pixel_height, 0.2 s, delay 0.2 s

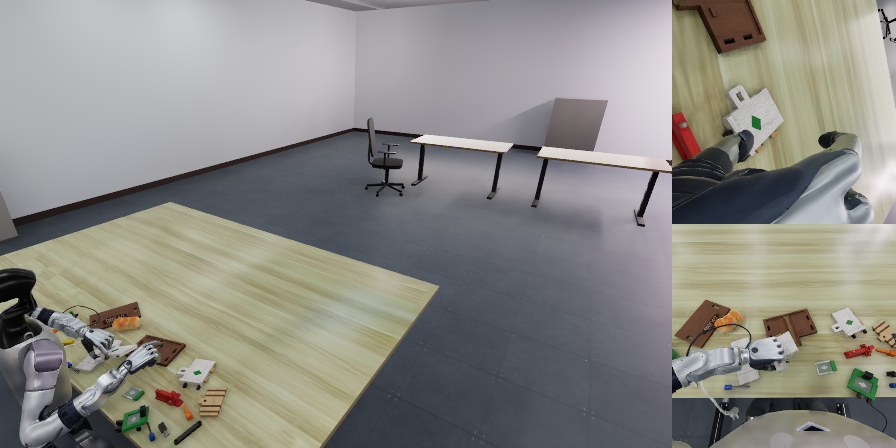R -604 893 936, 16 62 77, 54 -71 46, 46, tips -1 66 137, 1 126 134, -11 81 86, -26 81 86, -39 85 77. L -883 1018 1045, 20 91 -36, 95 -27 -14, 34, tips 1 73 135, 1 122 135, 12 82 88, 27 82 88, 40 86 79. Camera 1109, 0 41 91, 100 0 0

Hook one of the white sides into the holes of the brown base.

R156354216500500500499t500499500i500500500 L107346122470474487466
